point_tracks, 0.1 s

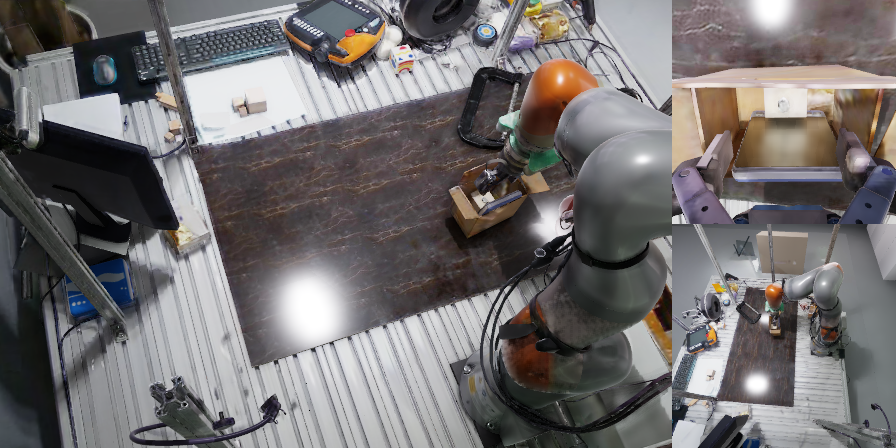R 391 -94 1435, -10 40 91, 90 -36 26, 79. Camera 1349, 7 -44 -89
0: (514.0, 161.5, 1.326)
1: (478.6, 192.7, 1.423)
2: (512.0, 178.8, 1.448)

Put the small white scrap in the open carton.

0: (525.3, 140.3, 1.259)
1: (487.3, 174.0, 1.357)
2: (522.2, 159.5, 1.382)
